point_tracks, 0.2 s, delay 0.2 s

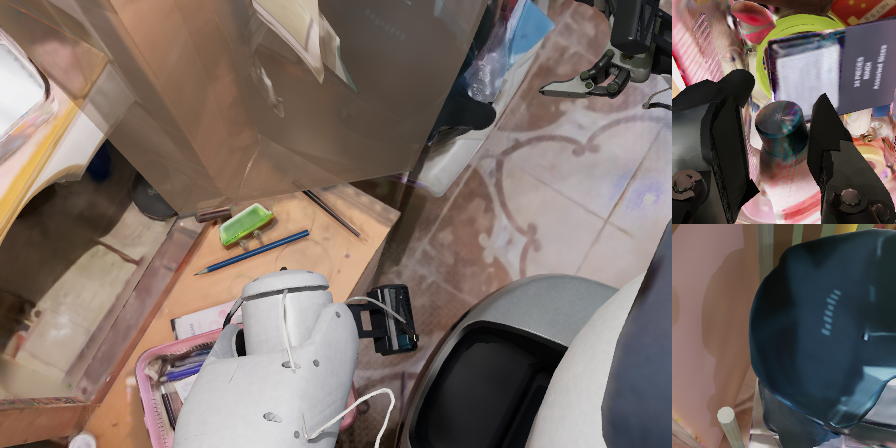R 233 -208 968, -93 -18 31, 23 -96 13, 121. L -41 142 957, -2 19 98, 16 97 -18, 21. Camera 1078, 0 -17 -99
0: (663.4, 47.1, 0.931)
1: (535.9, 95.1, 0.959)
2: (561.1, -25.1, 0.977)
10: (295.4, 349.1, 0.839)
11: (301.4, 373.6, 0.953)
12: (295.6, 335.9, 0.960)

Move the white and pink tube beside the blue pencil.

10: (298.8, 257.5, 0.858)
11: (296.5, 276.3, 0.976)
12: (292.2, 253.8, 0.978)
